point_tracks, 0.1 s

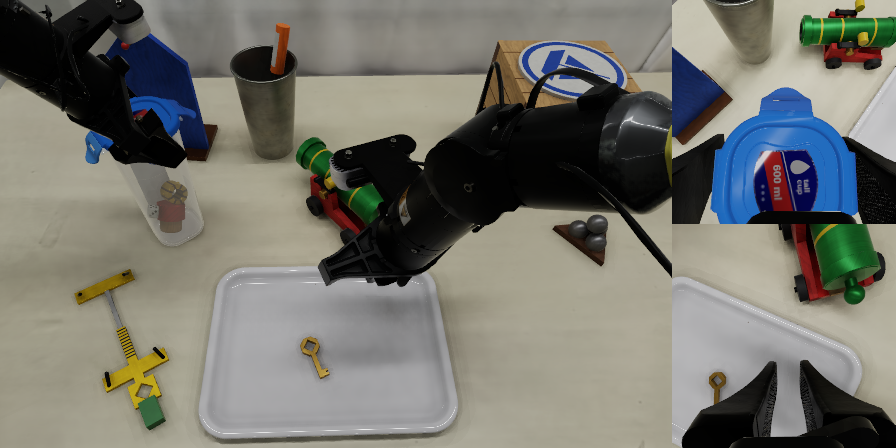R 46 43 491, -23 38 89, 89 -28 35, 18. L -197 -101 498, 37 30 88, 62 62 -48, 87. Camera 484, 2 -63 -78
0: (424.9, 220.5, 0.383)
1: (364.1, 270.3, 0.484)
2: (394.6, 259.3, 0.497)
10: (51.3, 62.9, 0.392)
11: (175.8, 158.2, 0.472)
12: (132.7, 105.7, 0.523)

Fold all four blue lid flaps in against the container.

0: (385.5, 236.7, 0.377)
1: (331.9, 299.3, 0.470)
2: (380.4, 282.0, 0.489)
10: (53.6, 69.0, 0.395)
11: (174.5, 159.6, 0.478)
12: (136.1, 112.7, 0.523)
